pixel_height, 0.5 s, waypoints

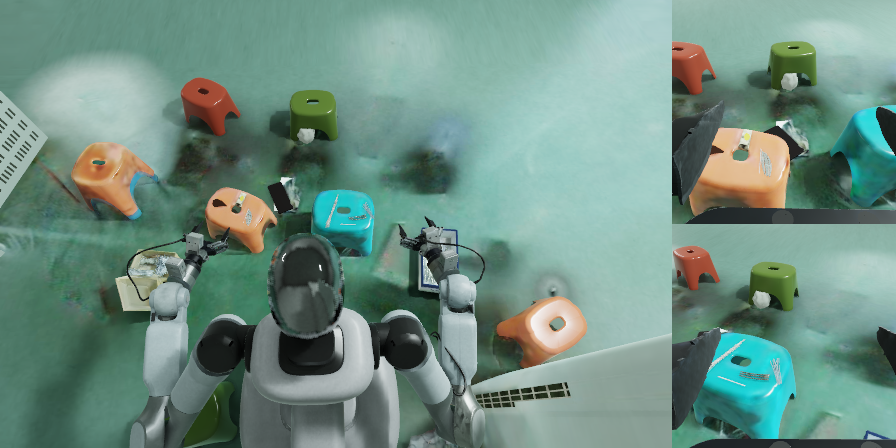R 267 1096 582, -30 27 92, 95 0 31, 92. L -391 1101 566, 23 26 94, 97 -1 -23, 92. Camera 1678, 1 89 46, 100 -1 0

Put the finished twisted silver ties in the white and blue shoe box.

R397215544499505500492
